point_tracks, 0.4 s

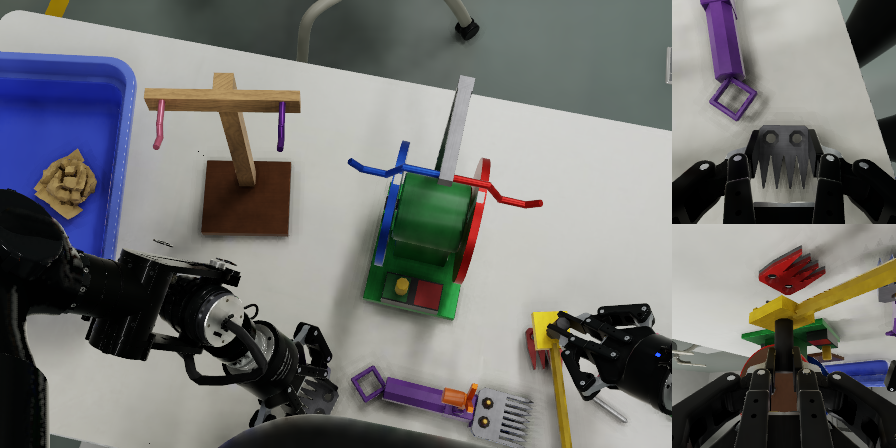R 275 124 961, -55 -26 80, -69 68 -25, 18. L -20 223 989, 47 52 72, -43 84 -33, 46. Camera 1034, 0 -36 -93
0: (648.2, 366.6, 0.865)
1: (572.6, 315.5, 0.965)
2: (553.4, 337.7, 0.956)
10: (269.5, 365.4, 0.903)
11: (308.4, 427.4, 0.978)
12: (331.6, 379.0, 1.000)

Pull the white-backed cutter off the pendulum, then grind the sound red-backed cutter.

0: (648.1, 366.6, 0.865)
1: (568.1, 320.5, 0.963)
2: (557.9, 332.3, 0.958)
10: (271.9, 367.2, 0.915)
11: (317.9, 411.7, 0.997)
12: (325.1, 396.6, 1.004)
